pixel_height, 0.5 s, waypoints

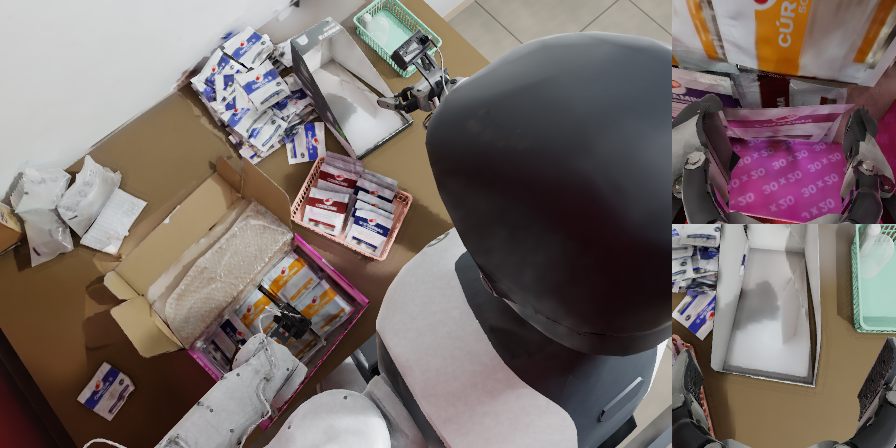R 128 931 551, -59 58 57, 71 3 70, 120. L -147 1088 -7, -17 99 1, 79 14 -60, 83. Camera 1125, 0 96 26, 100 0 0

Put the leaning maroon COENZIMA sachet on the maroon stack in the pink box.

L260363070499500499501
